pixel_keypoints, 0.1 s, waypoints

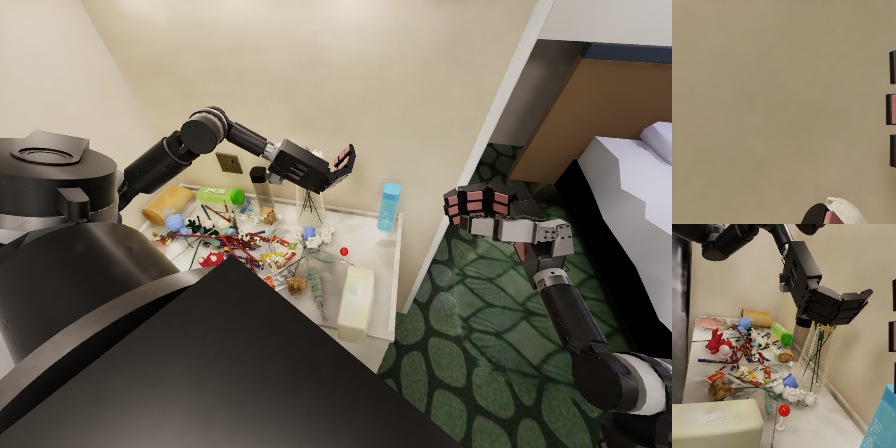R 251 -10 549, -59 -81 -1, 2 -3 100, 83, tips -31 89 164, -3 175 199, -8 200 174, -6 219 146. L -58 -215 834, 9 11 99, -98 18 6, 78, tips -26 -97 158, -7 -178 186, -14 -200 160, -14 -217 130. Base. Head 39 49. Camera 819, 0 -66 -75

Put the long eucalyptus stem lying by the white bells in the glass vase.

R657564500634493506613492495t499500500i500500500m500500500r500500500 L473365469467395474495387474t499500499i499500500m500501500r499501499 B500500500 E500499
